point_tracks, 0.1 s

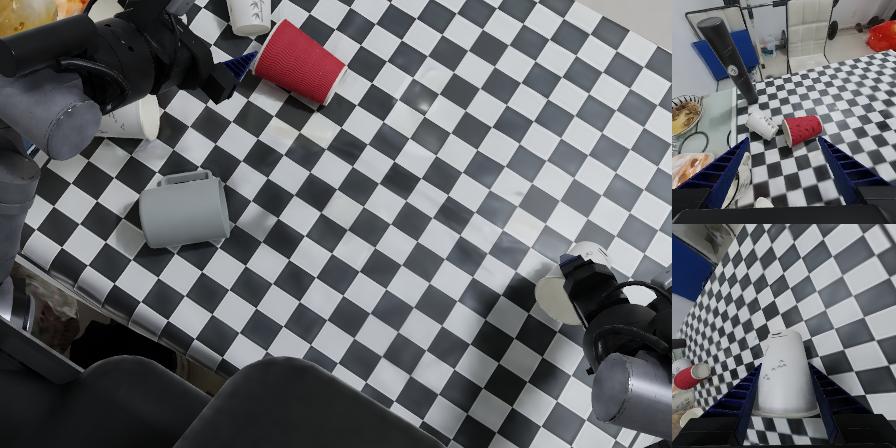R 304 70 1015, 3 -39 92, 50 80 32, 66. L -136 -237 958, 57 -44 69, 69 72 -11, 103. Camera 1094, 0 -19 -98
0: (603.6, 327.8, 0.904)
1: (563.6, 252.6, 1.001)
2: (591.2, 305.9, 1.029)
10: (148.1, 54.4, 0.875)
11: (257.0, 60.5, 0.952)
12: (186.9, -11.1, 0.965)

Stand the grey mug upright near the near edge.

0: (582.5, 346.3, 0.888)
1: (536.2, 271.7, 0.986)
2: (547.7, 330.2, 1.015)
10: (148.1, 54.4, 0.875)
11: (256.8, 60.3, 0.952)
12: (187.1, -10.9, 0.965)
